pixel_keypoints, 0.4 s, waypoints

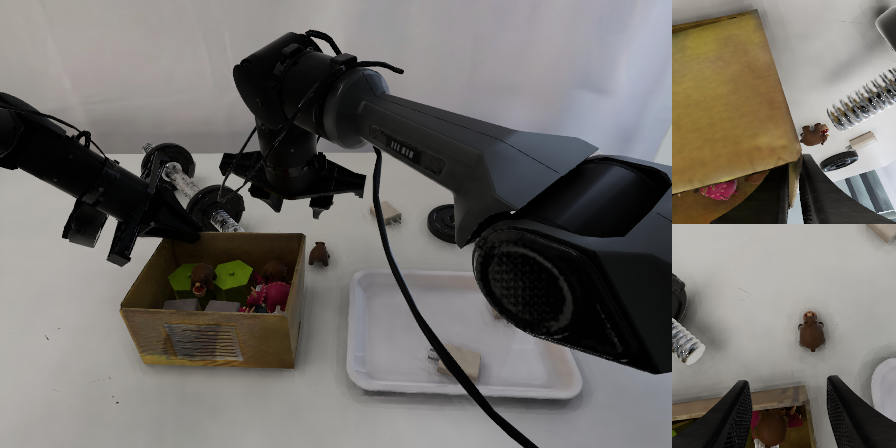R -48 -26 568, 0 43 90, 98 17 -8, 43. L -195 10 592, 67 48 57, 5 -80 60, 6. Camera 457, -1 -80 -60

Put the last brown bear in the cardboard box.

R502382598462464558511479573 L267440500356502498352521503
